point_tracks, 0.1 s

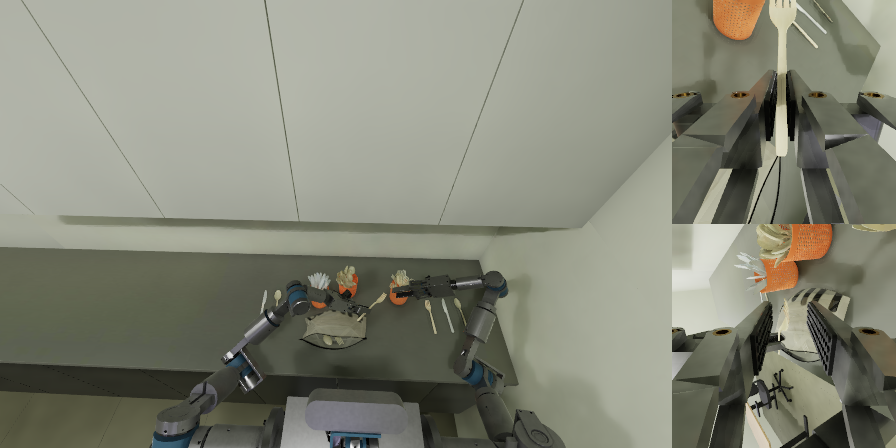R 251 280 1164, -83 25 50, 52 67 53, 29. L 123 349 1161, 74 37 56, 49 27 -83, 7. Camera 1283, -1 -67 -74
0: (426.7, 288.6, 1.104)
1: (395.2, 289.3, 1.152)
2: (400.1, 295.8, 1.177)
10: (345.0, 303.6, 1.094)
11: (368.3, 311.6, 1.149)
12: (364.5, 308.2, 1.172)

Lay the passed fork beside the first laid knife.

0: (426.7, 288.6, 1.104)
1: (395.1, 289.2, 1.151)
2: (400.2, 295.9, 1.178)
10: (332.1, 293.7, 1.100)
11: (354.3, 300.5, 1.167)
12: (351.2, 298.3, 1.183)
